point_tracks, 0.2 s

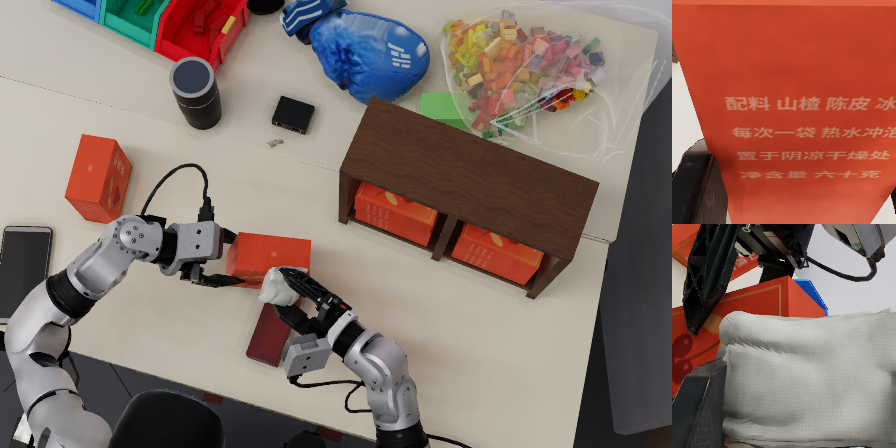R -71 85 1220, -78 -56 28, 24 -67 -70, 56. L -136 53 1297, 83 19 52, -5 96 -27, 49. Camera 1392, 0 -29 -96
0: (353.8, 342.7, 1.186)
1: (276.7, 306.2, 1.246)
2: (288.1, 270.0, 1.193)
10: (159.7, 246.1, 1.235)
11: (237.3, 285.5, 1.288)
12: (241.1, 237.8, 1.307)

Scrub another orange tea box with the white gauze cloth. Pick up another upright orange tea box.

0: (367.0, 345.8, 1.181)
1: (292.1, 304.1, 1.233)
2: (297.7, 284.8, 1.210)
10: (166.6, 250.9, 1.236)
11: (246.0, 268.1, 1.298)
12: (248.0, 249.5, 1.299)
